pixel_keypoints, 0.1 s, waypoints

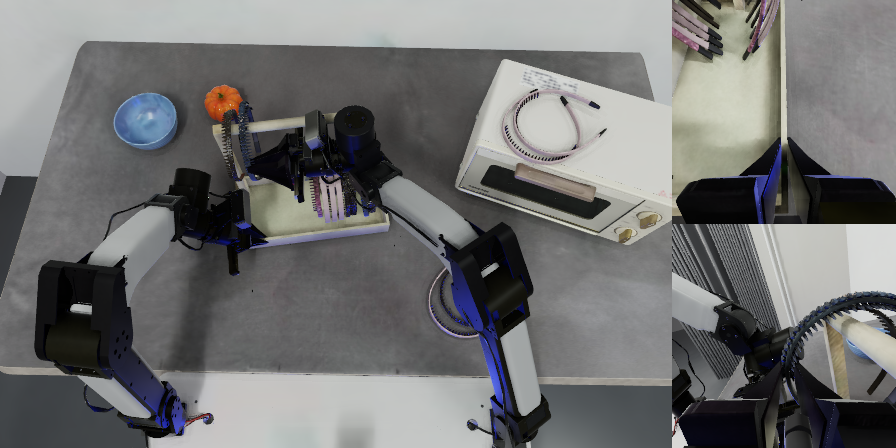R -138 -97 807, -99 10 4, -5 -78 63, 11. L -147 32 954, 64 22 74, 13 92 -38, 5. Camera 929, -1 -38 -93

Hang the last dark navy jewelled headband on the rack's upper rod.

R484406512414425515414412506 L378504499427531501426517499
